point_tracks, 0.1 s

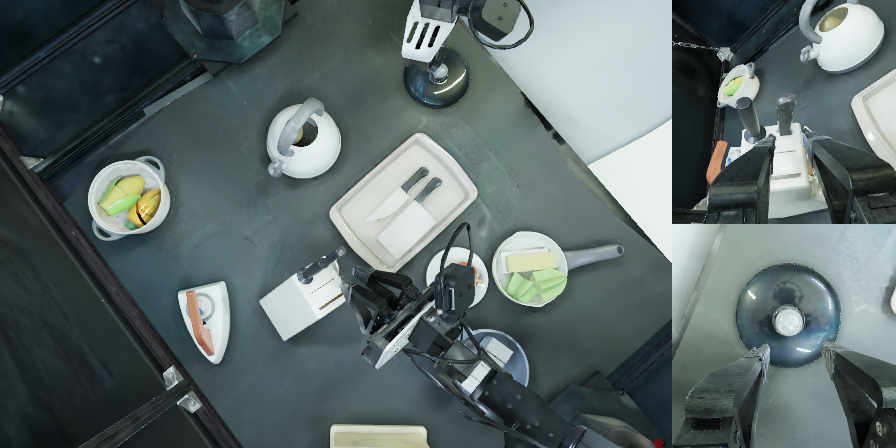R 160 -268 732, 29 24 93, -38 92 -11, 39. L 23 73 618, -71 -59 38, 65 -36 67, 19. Camera 766, 0 -13 -99
0: (429.7, 3.0, 0.620)
1: (444.0, 38.3, 0.735)
2: (430.6, 71.0, 0.728)
10: (423.7, 340.0, 0.572)
11: (362.2, 272.3, 0.631)
12: (343.9, 285.1, 0.605)

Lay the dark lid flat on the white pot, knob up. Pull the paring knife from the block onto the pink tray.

0: (431.4, 10.5, 0.636)
1: (445.1, 44.2, 0.751)
2: (432.3, 75.7, 0.744)
10: (408.7, 332.0, 0.580)
11: (349.2, 265.9, 0.639)
12: (331.1, 277.8, 0.613)
